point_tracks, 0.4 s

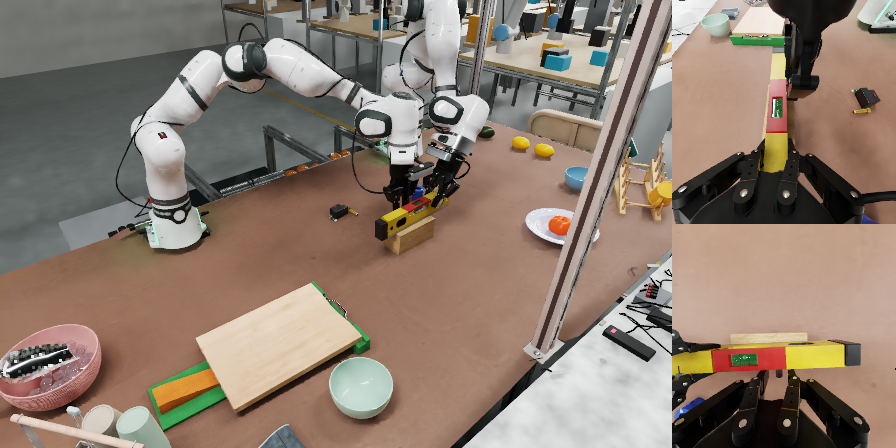R 204 -52 1405, 5 87 49, -78 34 -52, 34. L 306 -73 1451, -42 89 15, -62 -41 67, 34. Camera 857, -1 -84 -55
0: (401.5, 172.3, 1.346)
1: (406.6, 204.8, 1.419)
2: (394.6, 210.3, 1.391)
10: (447.1, 168.1, 1.433)
11: (423.9, 198.6, 1.469)
12: (436.4, 204.8, 1.433)

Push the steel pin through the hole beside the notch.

0: (400.2, 167.5, 1.341)
1: (408.6, 198.9, 1.421)
2: (390.5, 207.2, 1.380)
10: (447.0, 167.9, 1.434)
11: (427.8, 200.4, 1.459)
12: (432.5, 202.7, 1.446)
